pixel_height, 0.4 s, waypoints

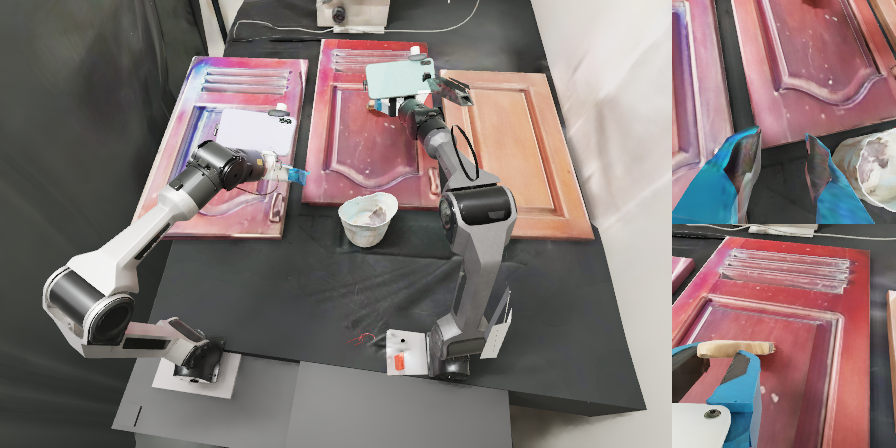R 129 737 783, -10 54 84, 99 0 12, 26. L -91 714 532, 33 76 55, 94 -20 -29, 29. Camera 883, -1 88 48, 100 1 0

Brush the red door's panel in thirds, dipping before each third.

R385129072481500497496 L299172168500500500501
